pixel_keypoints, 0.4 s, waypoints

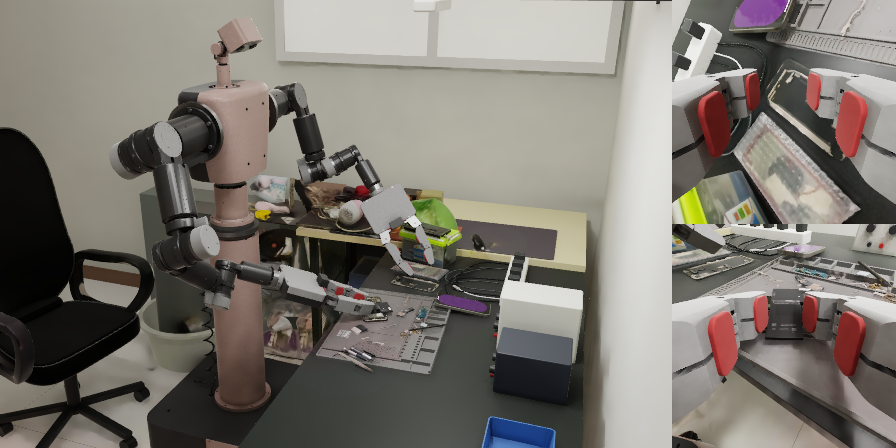R 88 226 1847, 90 28 33, 22 36 -91, 42. L 259 134 1996, 47 86 -20, -87 49 3, 56. Camera 868, 0 -94 -34

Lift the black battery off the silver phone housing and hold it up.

R495603500531613496535625505 L565521502575578507592564498
